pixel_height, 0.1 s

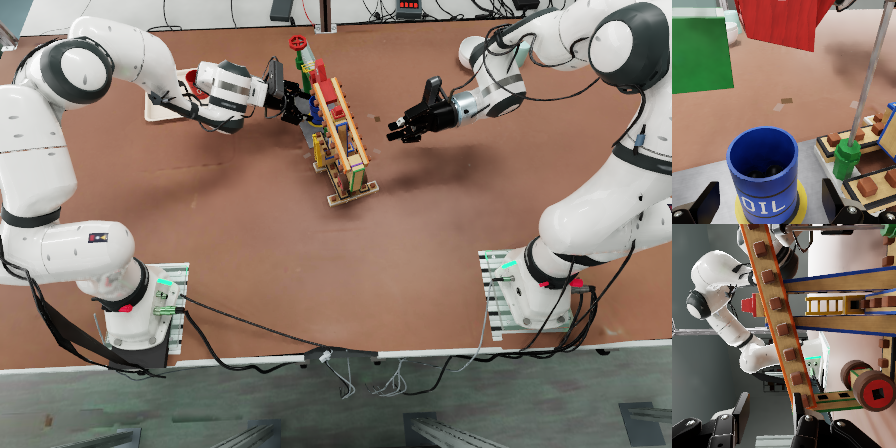R 142 818 612, -94 0 -35, 2 100 -4, 41. L -88 970 820, 86 50 9, 9 1 -100, 85. Camera 1030, -1 92 39, 100 1 0

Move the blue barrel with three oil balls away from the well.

R392132211500500500499 L316109049499499499499
